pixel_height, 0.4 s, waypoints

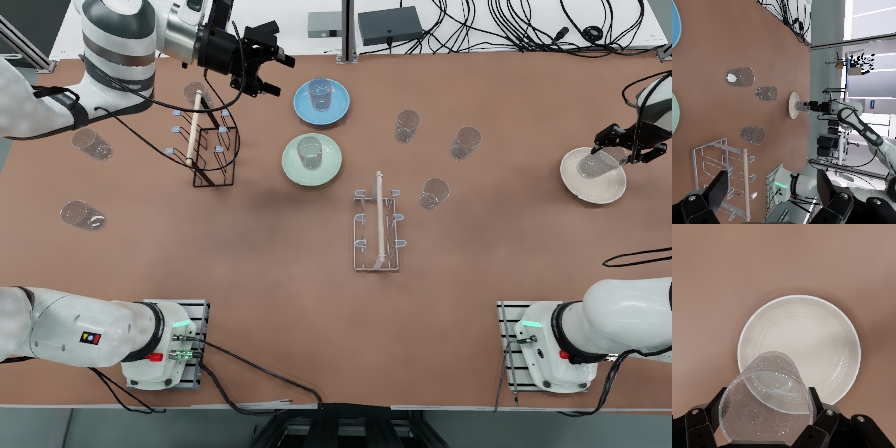R 760 809 472, -5 100 2, 89 5 -45, 80. L -115 526 504, 87 49 -4, 49 -87 -1, 89. Camera 936, -2 95 32, 100 2 0

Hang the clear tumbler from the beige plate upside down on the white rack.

R587142205517487538460 L327086389499499477500
